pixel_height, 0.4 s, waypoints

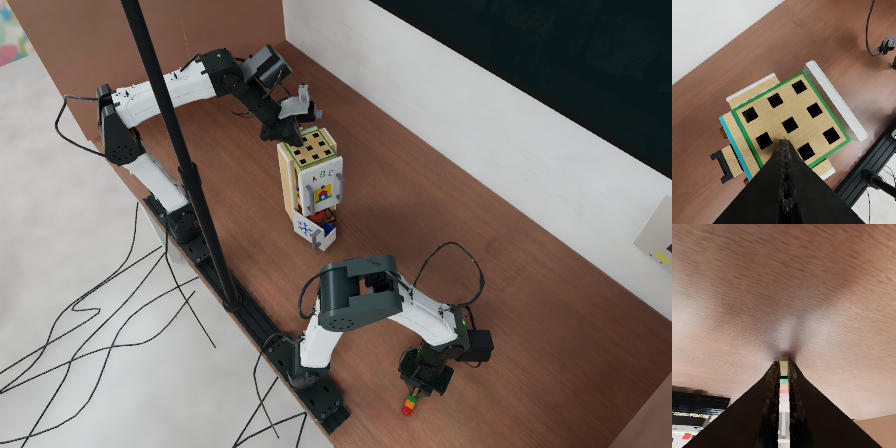R 178 1055 313, -13 97 -22, 86 0 -51, 7. L -86 783 806, 57 82 -3, -6 1 -100, 0. Camera 1070, 0 81 59, 100 0 0

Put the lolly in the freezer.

R412374054512493501493 L297149257497499513500
